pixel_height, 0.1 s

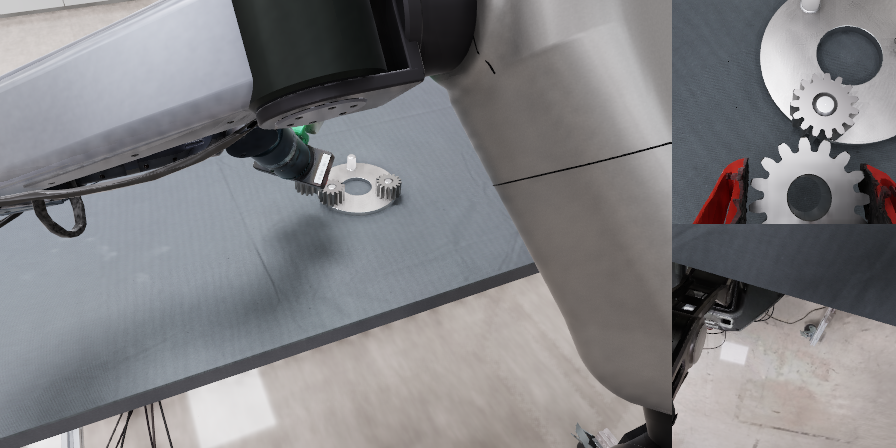R 360 396 678, 13 94 -31, 77 10 63, 98. L -41 498 676, 28 76 59, 90 0 -43, 42. Camera 579, 0 66 75, 100 0 0

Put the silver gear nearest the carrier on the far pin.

L324165070499512501458
